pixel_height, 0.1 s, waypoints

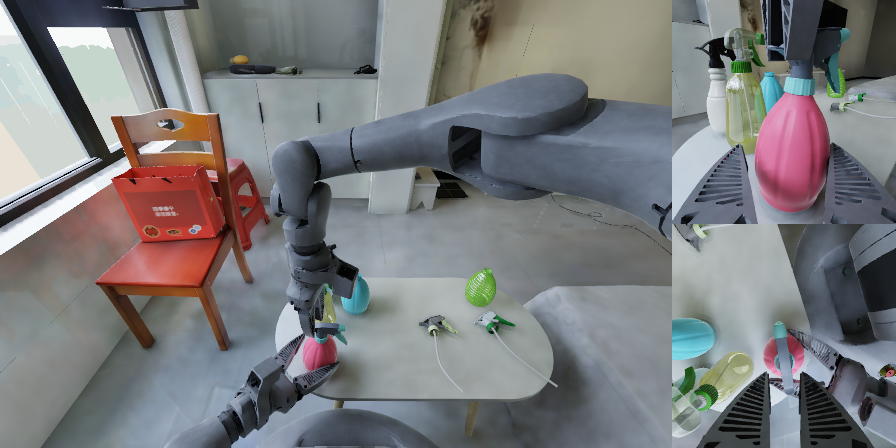R -53 559 378, 0 100 0, -33 0 -94, 39. L -51 682 380, 63 26 73, 76 0 -65, 109. Base. Camera 735, 0 58 81, 100 1 0

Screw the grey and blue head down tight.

R314324176500499500505 L318351053501499499506
